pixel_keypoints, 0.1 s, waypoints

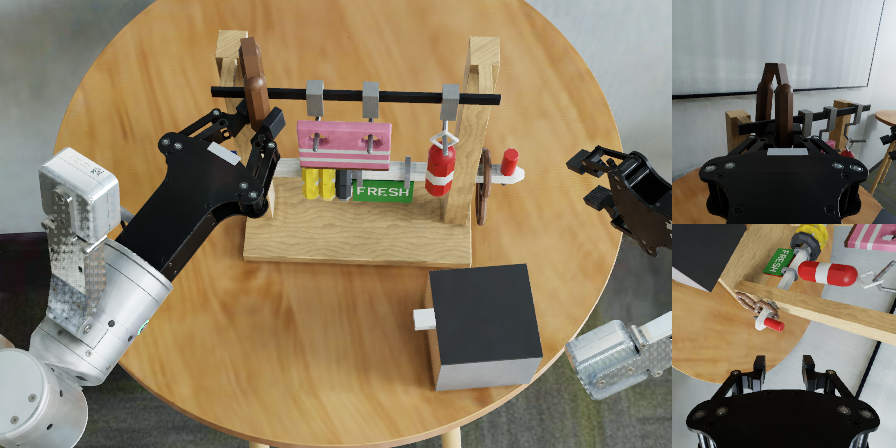R 208 -33 778, -45 -34 83, -48 -69 -55, 32. L -58 -76 722, 57 -77 30, 81 49 -32, 16. Camera 877, -2 -45 -89

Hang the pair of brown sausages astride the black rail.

R865519501769473501747404501 L326551533434378532414360526
